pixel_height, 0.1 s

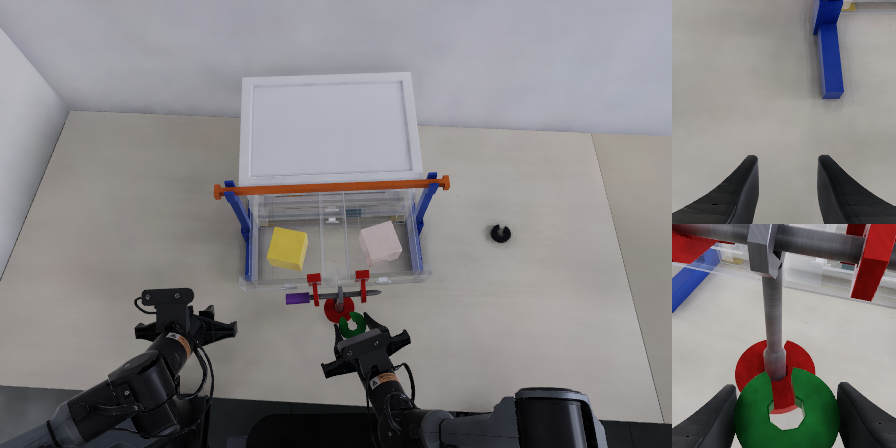R 32 826 164, -31 50 81, 93 0 36, 53. L -247 780 178, 0 80 60, 100 -2 2, 31. Camera 937, 0 91 41, 100 0 0

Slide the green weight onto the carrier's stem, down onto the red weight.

R351324117502500501459 L200313157500500500501
